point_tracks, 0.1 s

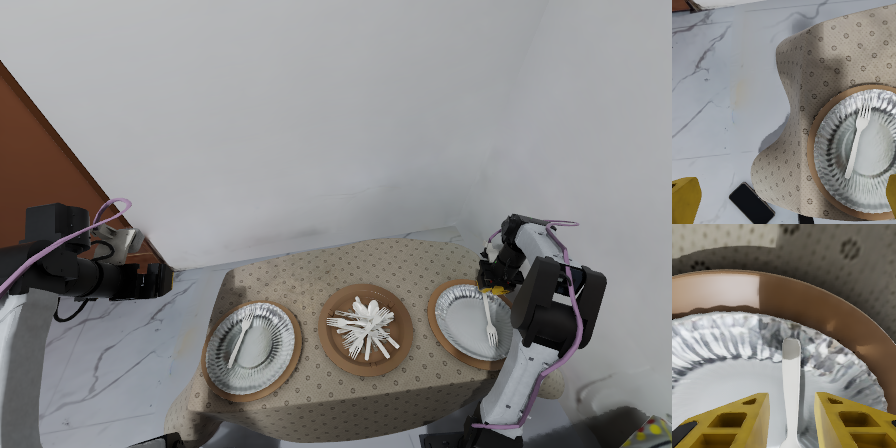R 440 188 818, -1 73 69, 99 11 -11, 23. L -394 120 572, -3 27 96, 100 -6 4, 94. Camera 795, -2 -69 -73
0: (507.4, 263.2, 0.735)
1: (482.0, 288.8, 0.820)
2: (497.6, 290.9, 0.815)
10: (90.8, 279.2, 0.456)
11: (168.1, 282.1, 0.574)
12: (109.4, 286.2, 0.569)

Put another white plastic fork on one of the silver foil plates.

0: (508.6, 261.7, 0.725)
1: (483.1, 287.4, 0.810)
2: (498.6, 289.3, 0.806)
10: (90.8, 279.2, 0.456)
11: (168.1, 282.1, 0.574)
12: (109.3, 286.3, 0.569)
